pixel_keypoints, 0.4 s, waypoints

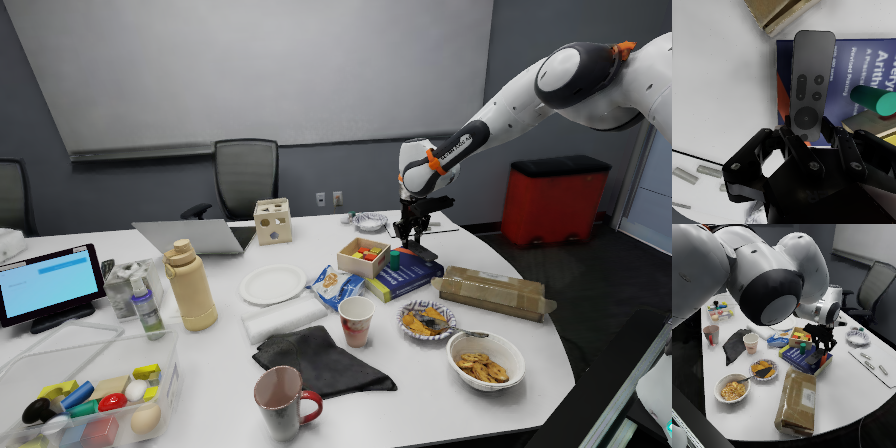R 254 65 1102, 7 90 43, -88 26 -39, 46. Camera 630, -7 -90 -42

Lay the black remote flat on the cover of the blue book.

R576487507577534500572537514
